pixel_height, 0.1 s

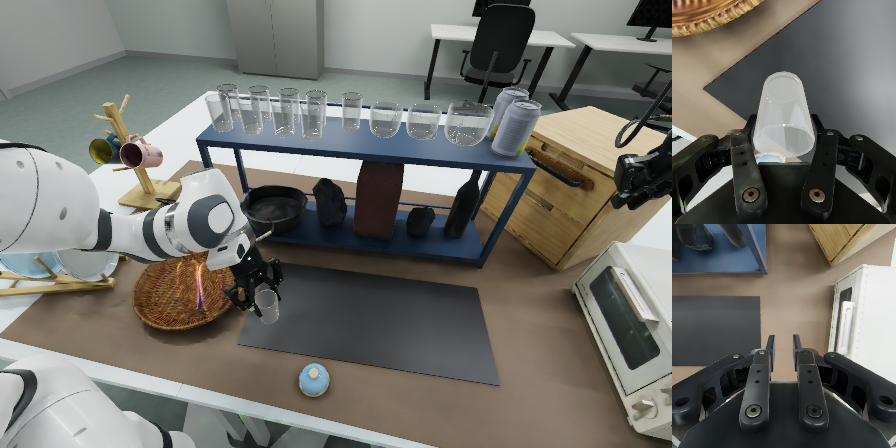R 483 296 387, 4 97 26, 99 0 -15, 22. L -151 640 402, 32 90 -29, 68 0 74, 54. Camera 700, 1 68 73, 100 -2 0

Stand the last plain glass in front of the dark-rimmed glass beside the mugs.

R627201404500500500501 L267303067500500500459
